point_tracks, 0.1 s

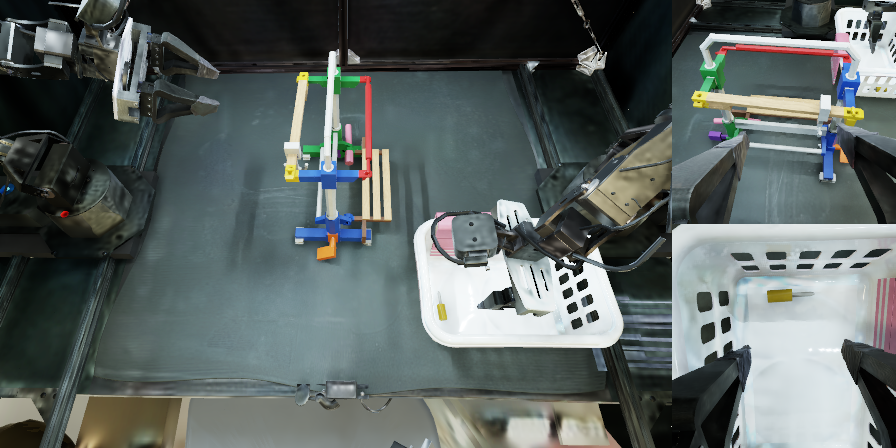R 211 88 592, -32 48 81, 0 -86 51, 59. L -170 -184 545, 93 7 35, 13 84 -52, 59. Camera 674, -2 -50 -87
0: (538.8, 247.9, 0.495)
1: (484.4, 309.4, 0.572)
2: (474.4, 259.1, 0.613)
10: (110.7, 70.9, 0.503)
11: (209.9, 108.8, 0.524)
12: (211.6, 70.0, 0.565)

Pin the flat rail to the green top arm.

0: (519.0, 248.9, 0.520)
1: (471.9, 313.1, 0.589)
2: (460.8, 265.4, 0.635)
10: (110.8, 70.9, 0.503)
11: (210.0, 108.8, 0.524)
12: (211.6, 69.9, 0.566)
